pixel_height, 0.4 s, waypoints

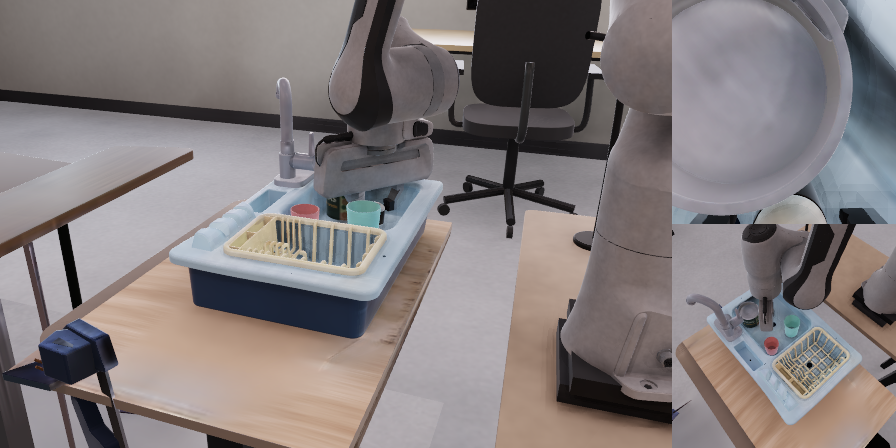R 61 355 902, 0 100 0, 87 0 50, 47. Camera 384, 0 39 92, 100 0 0

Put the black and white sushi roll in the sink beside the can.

R374201038500500500499
